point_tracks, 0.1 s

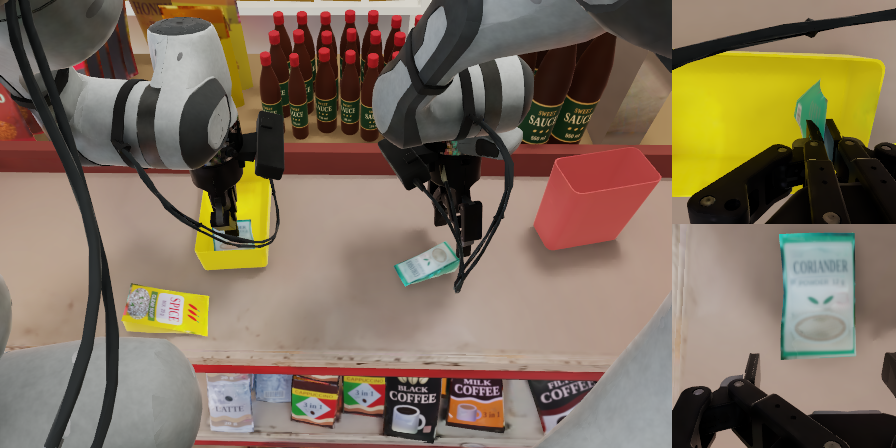R 184 26 817, 9 84 54, -20 -52 83, 88. L -169 6 829, 2 68 74, 8 73 -68, 7. Camera 716, -2 -63 -78
0: (454.4, 173.3, 0.752)
1: (465.1, 259.7, 0.772)
2: (439.2, 223.0, 0.862)
10: (217.4, 172.3, 0.740)
11: (231.1, 234.3, 0.819)
12: (232.1, 221.8, 0.838)

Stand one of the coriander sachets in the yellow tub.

0: (454.4, 173.4, 0.752)
1: (465.1, 259.8, 0.772)
2: (439.3, 222.9, 0.862)
10: (217.8, 172.2, 0.741)
11: (231.5, 233.1, 0.821)
12: (232.3, 222.8, 0.836)
